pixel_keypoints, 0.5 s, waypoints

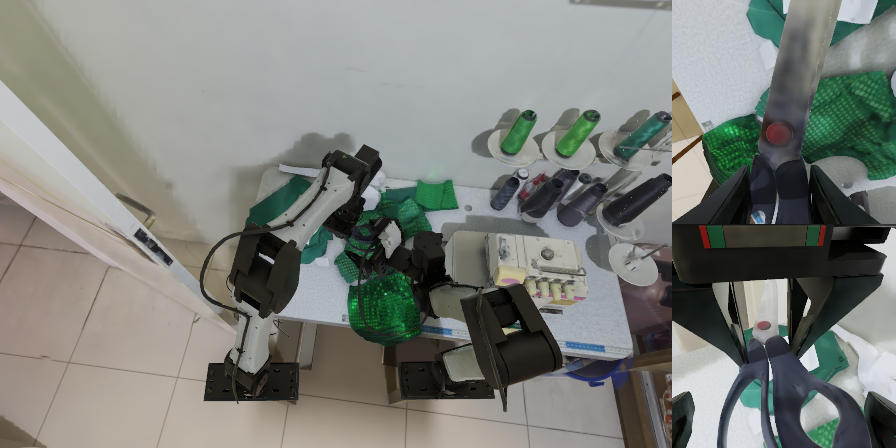R 61 35 910, -77 -40 49, 60 -72 35, 98. L 15 11 919, -3 45 89, 42 -81 42, 35. Camera 1048, 0 -46 -89

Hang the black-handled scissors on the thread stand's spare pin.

R567552504511544506540492504 L509471500511496497503517504
